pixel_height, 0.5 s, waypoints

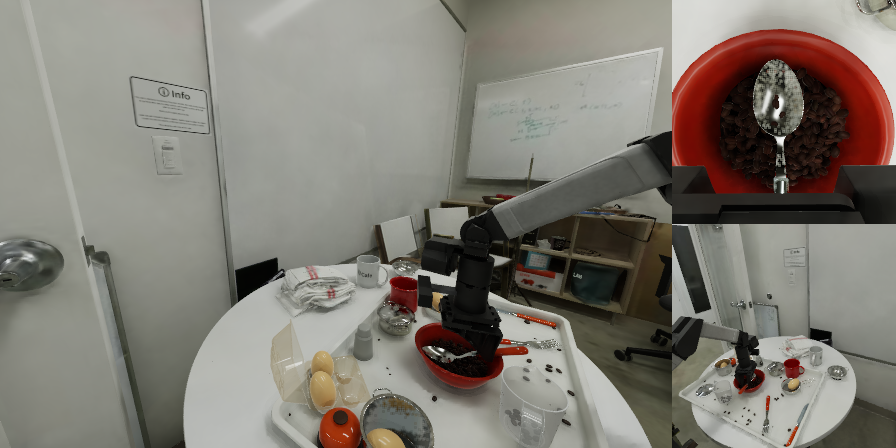R 305 359 425, -1 100 -1, 29 1 96, 31. Camera 426, 0 24 97, 100 -1 0

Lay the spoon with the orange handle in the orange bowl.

R484326118505500507498
